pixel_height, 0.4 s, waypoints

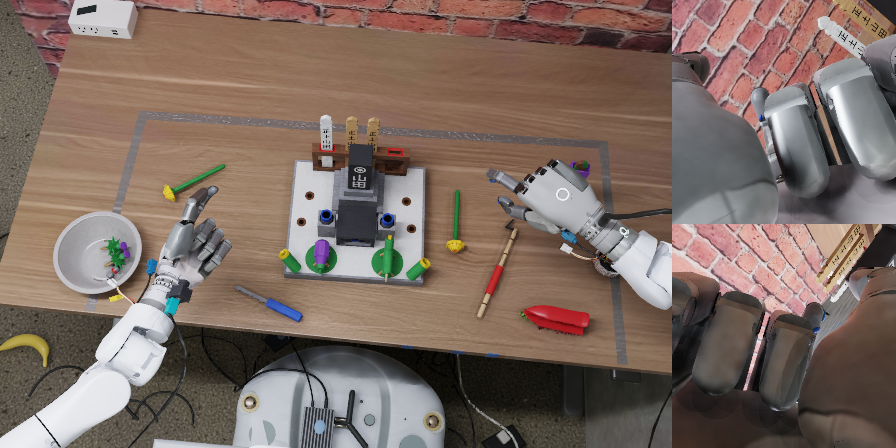R 276 1070 509, -48 73 49, 41 68 -61, 29, tips -24 -145 239, -22 -181 240, -2 -142 143, 18 -144 136, 36 -150 126. L -208 1052 492, 59 -46 66, 15 87 48, 38, tips -49 140 233, -47 185 233, -14 143 136, 7 145 130, 26 151 122. Camera 1352, 0 92 38, 100 0 0

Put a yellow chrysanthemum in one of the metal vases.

R483200221518479457499m500500500r500500500 L181182313533509538502t500500500i500500500m500500500l500500500
